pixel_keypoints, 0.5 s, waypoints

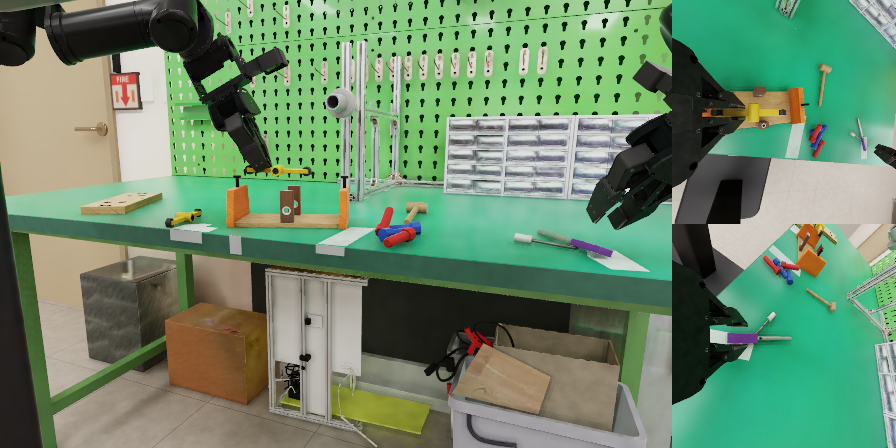R 381 -14 635, -31 67 67, 95 26 19, 30. L -142 -115 869, 46 88 10, -16 20 -97, 14. Camera 172, 0 -98 -19

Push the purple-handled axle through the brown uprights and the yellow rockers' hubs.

R839386500756479500783492499 L404335494434421506435419491
